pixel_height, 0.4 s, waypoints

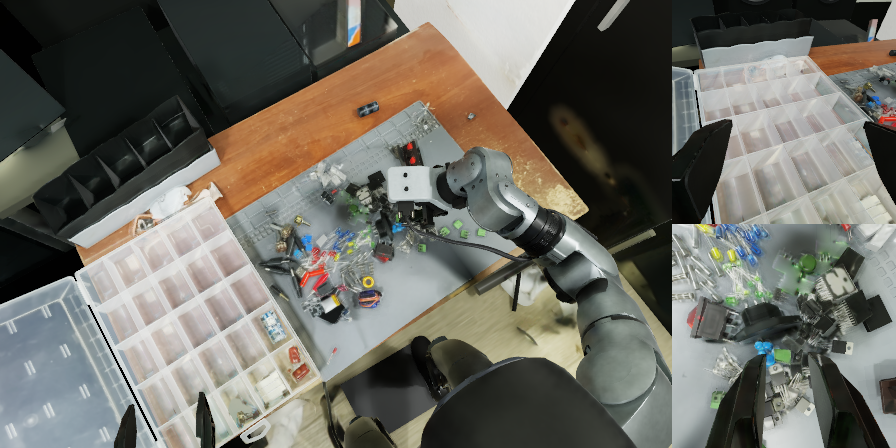R 101 700 240, -50 87 -1, 0 1 100, 25. L -212 593 -49, -14 25 96, 99 -6 16, 82. Camera 748, -1 96 30, 100 1 0

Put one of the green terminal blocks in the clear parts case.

R402216021500500500501
